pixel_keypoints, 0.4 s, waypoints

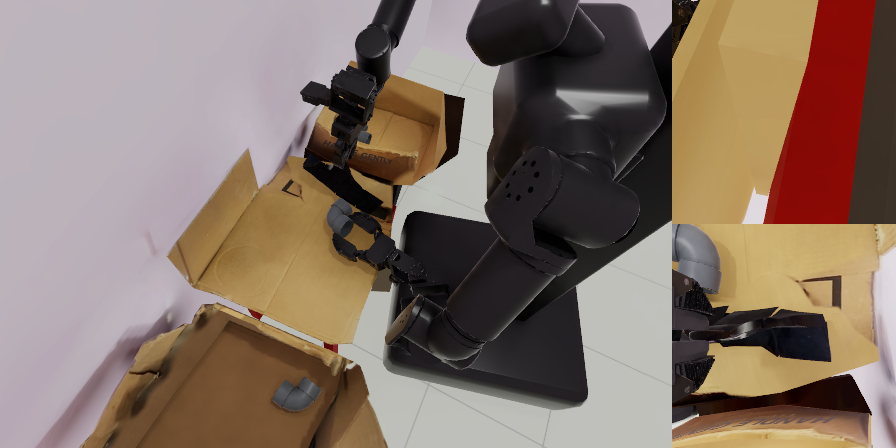R 21 -175 1044, -8 49 87, 51 -73 46, 9. L 18 6 1047, -75 -51 43, -63 74 -22, 57. Camera 1031, 0 -52 -86

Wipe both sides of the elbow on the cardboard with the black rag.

R512360500506409502509403498 L541542513503515517510500509
